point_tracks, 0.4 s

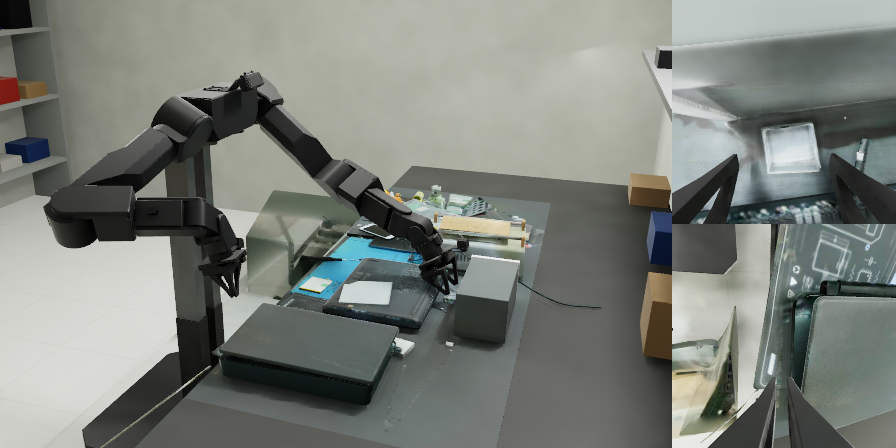R -241 160 1629, 27 93 26, 92 -18 -35, 8. L 304 165 1850, 48 88 4, -45 28 -85, 71. Camera 826, 0 -94 -34
0: (217.3, 245.1, 1.599)
1: (228.3, 292.9, 1.634)
2: (238.8, 291.1, 1.625)
10: (428.7, 246.3, 1.845)
11: (444.6, 291.9, 1.811)
12: (455.1, 279.8, 1.888)

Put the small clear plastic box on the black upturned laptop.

0: (217.3, 245.1, 1.599)
1: (228.2, 292.9, 1.635)
2: (238.8, 291.1, 1.625)
10: (428.4, 246.7, 1.842)
11: (444.0, 292.5, 1.807)
12: (454.6, 280.6, 1.884)
